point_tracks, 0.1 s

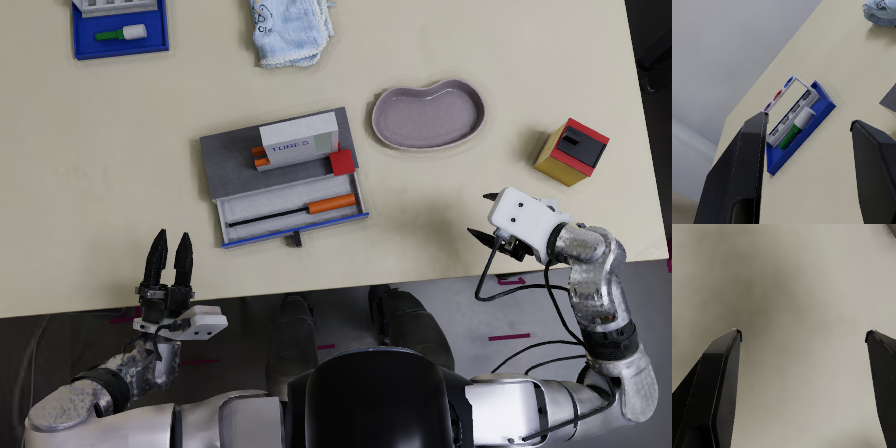R 207 -11 832, -60 -29 75, 44 -90 1, 47. L -215 21 791, 12 -99 7, 58 12 81, 33. Camera 921, 0 -15 -99
0: (559.2, 242.9, 0.742)
1: (473.2, 237.9, 0.831)
2: (494.1, 195.1, 0.832)
10: (162.6, 329.8, 0.783)
11: (190.3, 241.7, 0.812)
12: (159.0, 237.6, 0.769)

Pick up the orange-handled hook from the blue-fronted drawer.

0: (530.8, 231.5, 0.739)
1: (451.3, 236.0, 0.833)
2: (467.9, 191.7, 0.835)
10: (162.8, 329.9, 0.783)
11: (190.7, 241.8, 0.812)
12: (158.9, 237.7, 0.769)
